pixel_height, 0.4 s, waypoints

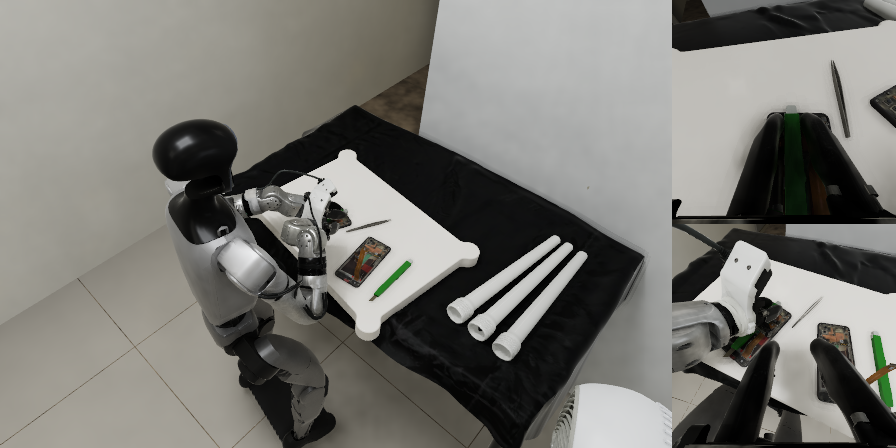R -20 871 811, 41 60 69, 88 -5 -47, 31. L 13 955 939, 77 52 37, 43 0 -90, 16. Camera 1015, 0 73 68, 100 0 0

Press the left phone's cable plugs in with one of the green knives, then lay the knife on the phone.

R325221151505500504499 L341215055500503500515
